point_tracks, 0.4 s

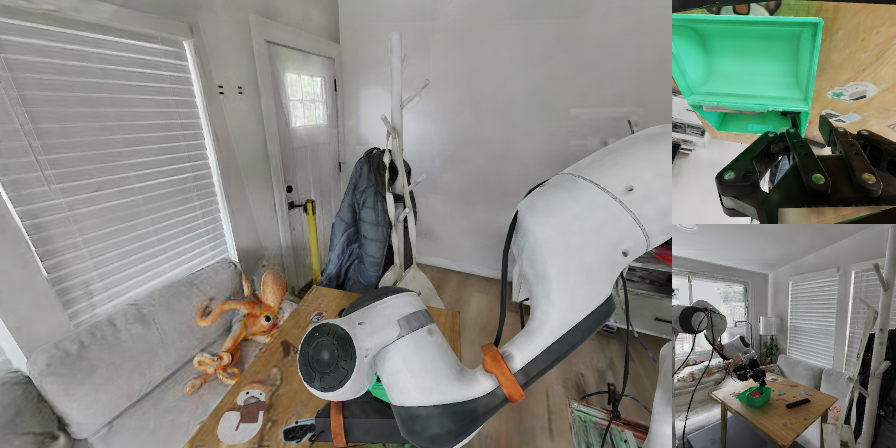R 60 316 589, 21 52 83, -98 11 18, 31. Camera 578, -6 -93 -36
0: (355.5, 366.0, 0.489)
1: (375.7, 371.2, 0.584)
2: (351.9, 371.5, 0.593)

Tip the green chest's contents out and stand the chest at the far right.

0: (359.9, 367.1, 0.508)
1: (370.4, 372.4, 0.606)
2: (361.3, 372.6, 0.609)
